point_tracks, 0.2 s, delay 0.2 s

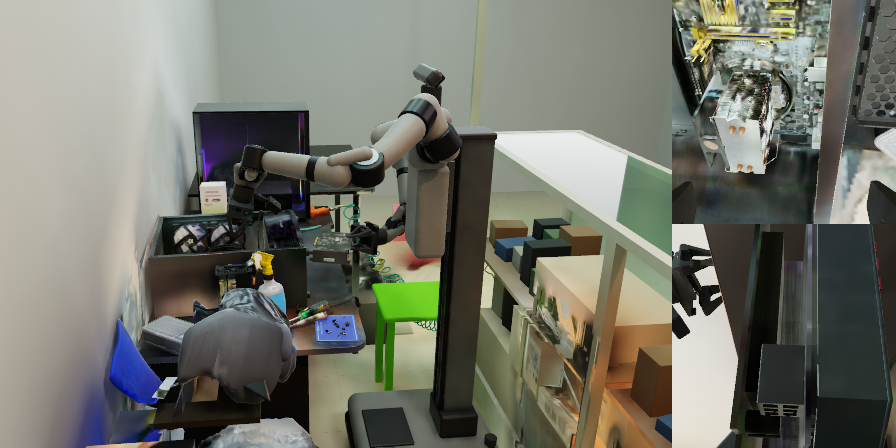R 45 58 2062, -83 13 -54, -5 95 30, 36. L -281 9 1760, -30 86 42, 12 47 -88, 69. Camera 863, 0 -94 -34
0: (379.4, 236.8, 2.127)
1: (350.4, 233.7, 2.053)
2: (349.4, 250.1, 2.070)
10: (244.5, 188.7, 1.710)
11: (233.9, 234.9, 1.721)
12: (234.5, 219.7, 1.799)

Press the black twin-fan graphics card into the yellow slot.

0: (383.1, 224.5, 2.076)
1: (353.1, 218.0, 2.011)
2: (352.0, 224.2, 2.013)
10: (273.4, 188.0, 1.692)
11: (250.6, 227.3, 1.728)
12: (254.2, 205.9, 1.794)
